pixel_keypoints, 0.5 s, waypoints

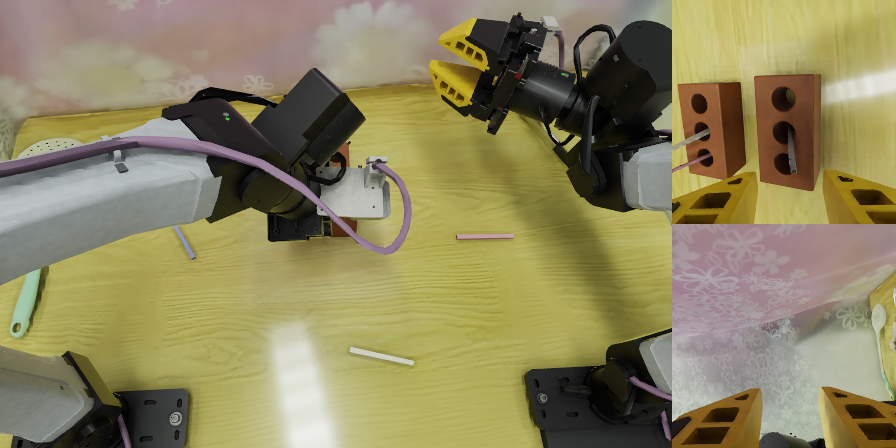R 119 -185 519, -91 -40 11, -14 55 82, 30. L -24 -24 592, 23 10 97, 3 99 -11, 33. Camera 634, 2 -43 -90

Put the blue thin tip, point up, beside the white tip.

R712309500616216496600279503 L463448576484511561483447566
